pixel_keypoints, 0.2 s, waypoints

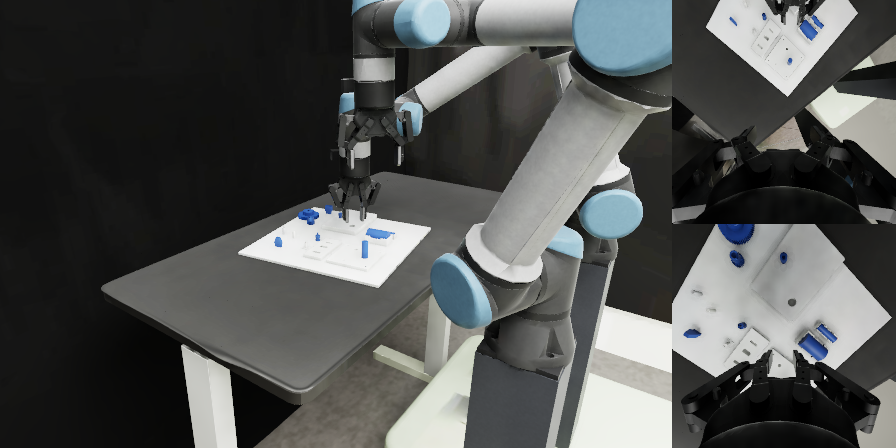R 47 -24 1265, 1 93 36, 98 -9 20, 33. L 75 -117 954, 3 94 34, 98 -10 19, 85. Camera 527, 0 -93 -37

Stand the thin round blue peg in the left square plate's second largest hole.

R516414520507482519524480519 L538315500
